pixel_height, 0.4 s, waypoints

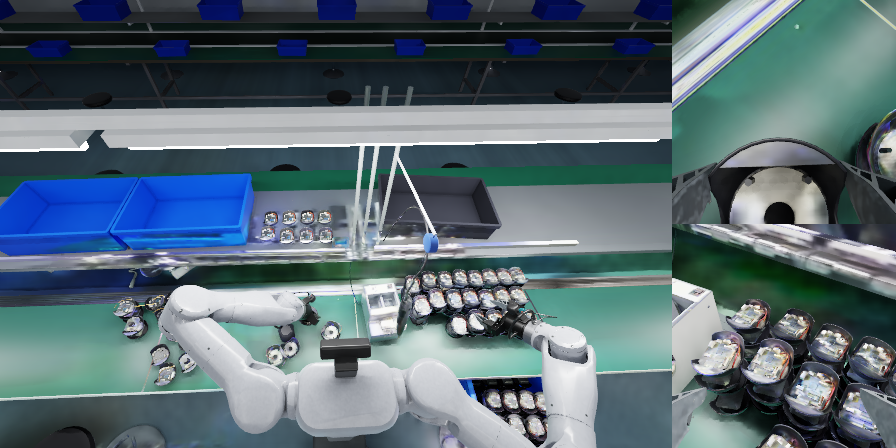R 522 931 390, -41 57 71, 85 -4 53, 82. L -93 1136 452, 27 91 32, 75 1 -66, 66. Camera 1226, 1 77 63, 100 -1 0

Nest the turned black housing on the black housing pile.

L321330108499501499493
